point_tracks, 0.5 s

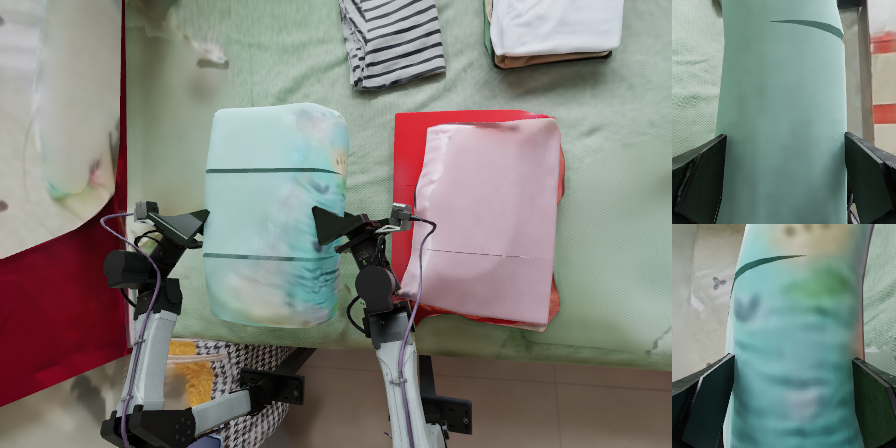R -9 -23 608, -39 -88 28, 52 4 85, 87. L -279 -22 669, 56 -83 0, -2 -2 -100, 87. Camera 855, -26 -4 -97
0: (355.7, 266.5, 0.574)
1: (316.9, 210.8, 0.562)
2: (344.7, 214.6, 0.654)
10: (182.8, 258.4, 0.669)
11: (201.3, 213.2, 0.616)
12: (222.3, 215.6, 0.723)

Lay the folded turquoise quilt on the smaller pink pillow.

0: (416.8, 301.5, 0.457)
1: (362.9, 238.2, 0.439)
2: (386.9, 233.4, 0.532)
10: (227.5, 273.1, 0.536)
11: (263.5, 227.9, 0.474)
12: (279.6, 223.8, 0.580)
